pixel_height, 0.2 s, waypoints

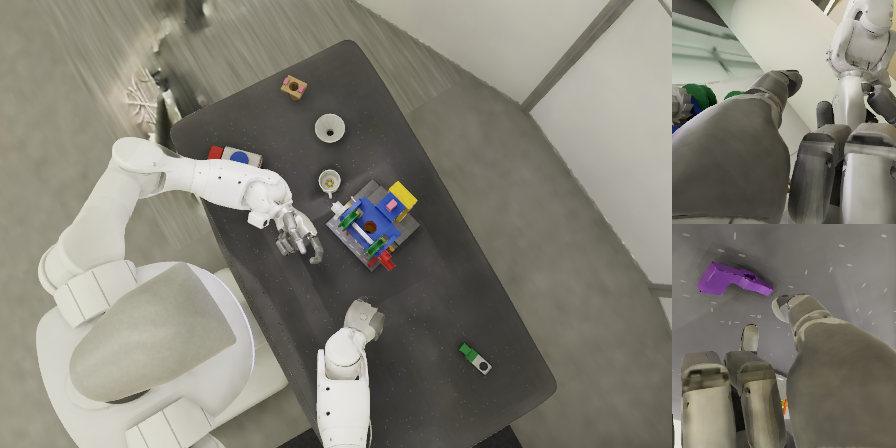R 52 1268 -43, 5 100 -6, -69 0 -72, 25, tips -48 -81 195, -44 -110 193, -23 -77 97, -4 -81 91, 15 -88 82. L -74 1138 104, 15 -64 -76, 50 71 -50, 28, tips -44 79 197, -42 115 196, -21 75 100, -1 76 94, 18 83 84. Camera 1322, 0 99 16, 100 0 0

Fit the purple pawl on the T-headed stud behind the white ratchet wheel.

R357316046500499500502t500500500i500500500 L307256184500500500503t500501500i500500500
